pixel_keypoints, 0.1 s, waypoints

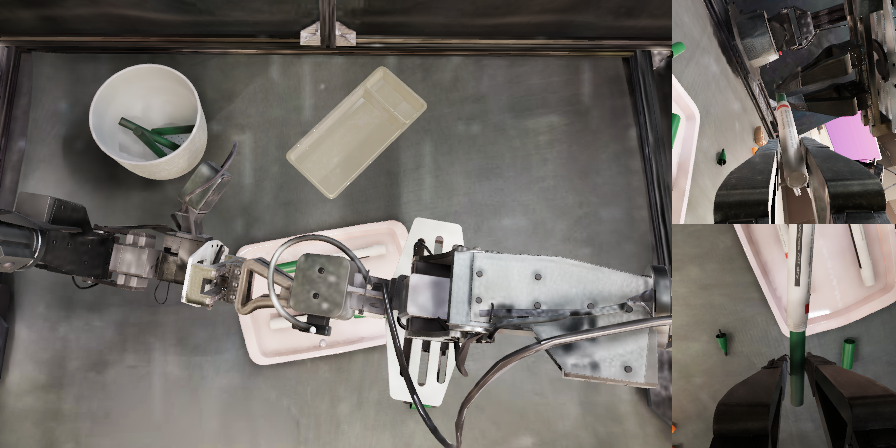R 75 93 567, -6 24 97, 18 -95 25, 8. L -27 74 576, 99 16 -6, -6 0 -100, 13. Camera 703, 1 -25 -97

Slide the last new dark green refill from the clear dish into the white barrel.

R594613498567649500570620496 L359579499473611511474607489
